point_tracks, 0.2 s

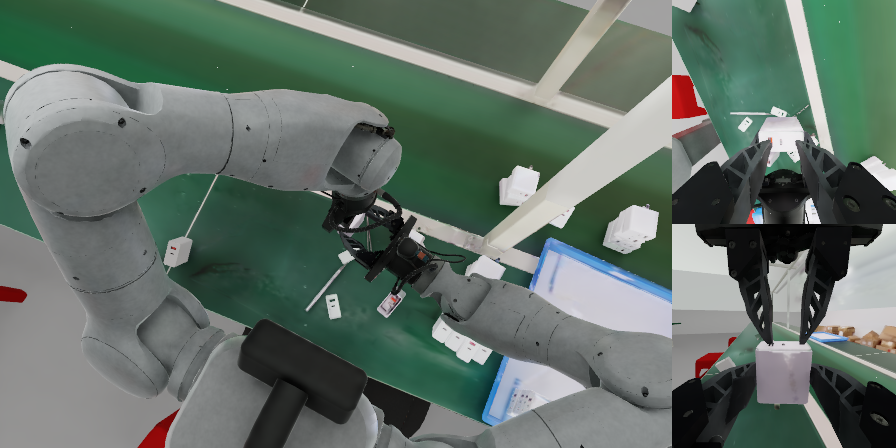R 34 -2 860, -80 -58 17, 60 -76 25, 55. L 33 -19 820, 2 30 95, 62 -75 23, 28. Camera 1014, 0 -30 -95
0: (405.1, 259.9, 0.839)
1: (341.7, 237.8, 0.851)
2: (365.0, 208.1, 0.869)
10: (355.0, 188.8, 0.706)
11: (361.7, 203.9, 0.826)
12: (345.7, 223.5, 0.815)

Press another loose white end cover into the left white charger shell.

0: (405.4, 258.4, 0.831)
1: (347.9, 227.4, 0.843)
2: (358.9, 213.3, 0.851)
10: (354.1, 190.3, 0.712)
11: (360.3, 205.3, 0.832)
12: (344.5, 224.6, 0.821)
